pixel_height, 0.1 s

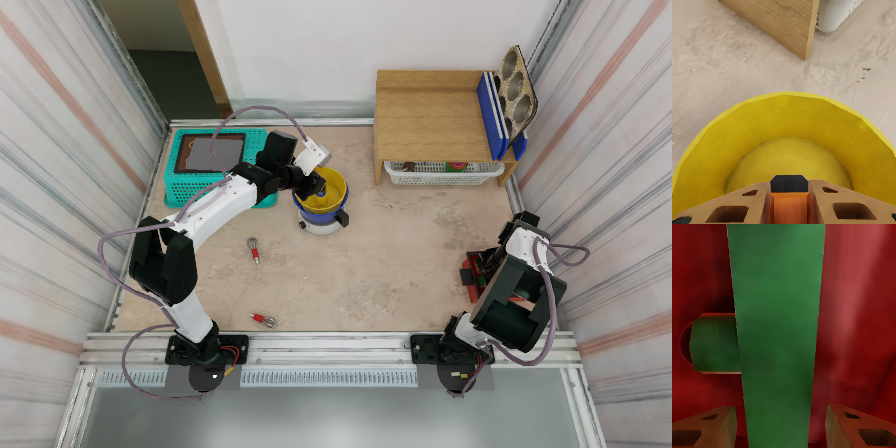R 386 928 340, 0 100 -1, 19 -1 -98, 37. L -54 783 566, 56 68 46, 64 -1 -77, 14. Camera 960, -1 88 48, 100 1 0

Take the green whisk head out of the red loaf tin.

R484281026500501500499 L319180167501500501486
